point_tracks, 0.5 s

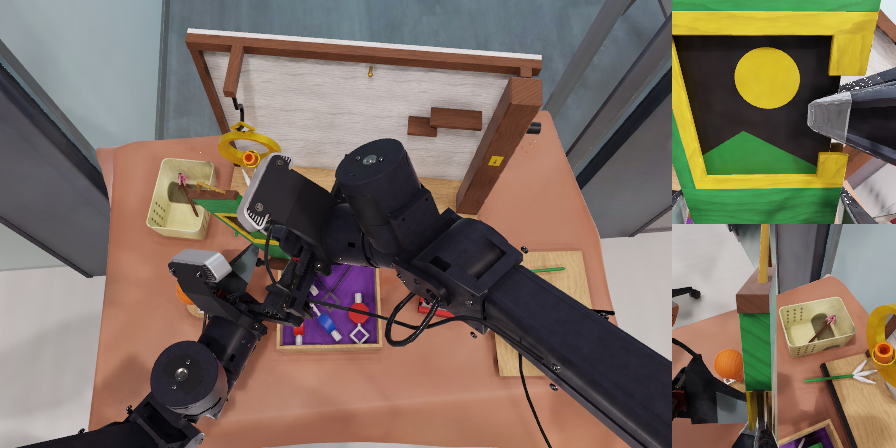R -69 4 609, -76 -6 65, 35 -87 34, 3. L -69 35 659, 40 -81 43, 77 4 -64, 72. Camera 813, -1 -37 -93
0: (359.2, 235.6, 0.531)
1: (268.5, 237.3, 0.605)
2: (276.7, 218.9, 0.613)
10: (229.1, 345.0, 0.608)
11: (306.0, 256.1, 0.630)
12: (251.7, 250.6, 0.689)

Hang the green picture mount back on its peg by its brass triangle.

0: (358.2, 236.0, 0.533)
1: (265.1, 242.4, 0.604)
2: (277.5, 214.6, 0.616)
10: (229.6, 345.4, 0.607)
11: (294.6, 255.5, 0.641)
12: (264.4, 251.9, 0.674)
